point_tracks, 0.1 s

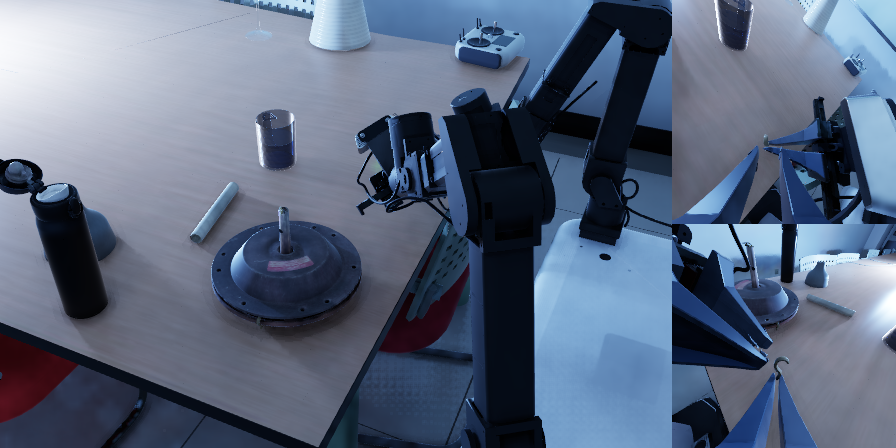R 112 -53 1181, -86 51 -6, -39 -57 72, 3. L 102 -71 1135, -9 -4 99, 85 -52 6, 23. Camera 734, 0 -80 -60
0: (459.9, 157.5, 1.188)
1: (404.0, 196.6, 1.173)
2: (397.8, 189.4, 1.189)
10: (412.3, 179.3, 1.015)
11: (408.5, 174.5, 1.136)
12: (386.5, 188.0, 1.134)

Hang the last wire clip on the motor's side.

0: (460.1, 157.5, 1.188)
1: (403.7, 196.2, 1.174)
2: (398.4, 189.9, 1.188)
10: (399.7, 172.9, 1.021)
11: (404.1, 178.3, 1.142)
12: (383.1, 191.7, 1.140)
